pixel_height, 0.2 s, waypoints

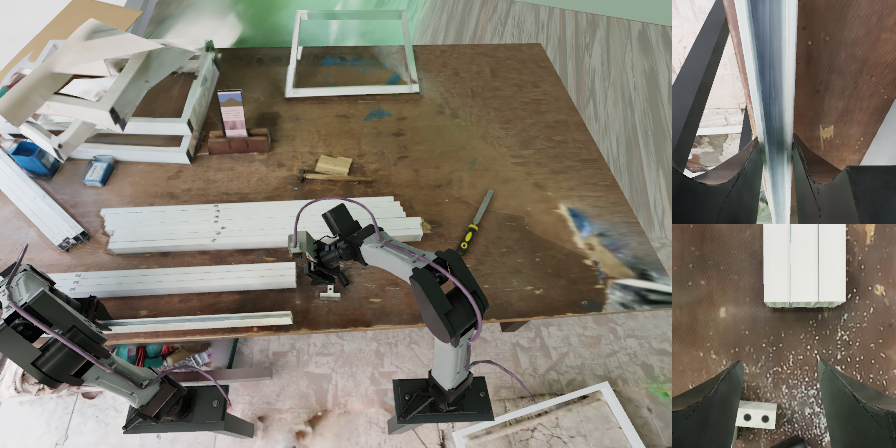R -56 914 419, -73 68 -5, -6 1 100, 52. L -563 925 283, 2 100 -1, -4 1 100, 19. Camera 978, 1 85 53, 100 -1 0

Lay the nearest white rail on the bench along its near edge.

R312273063500500500499 L107326044500500500481
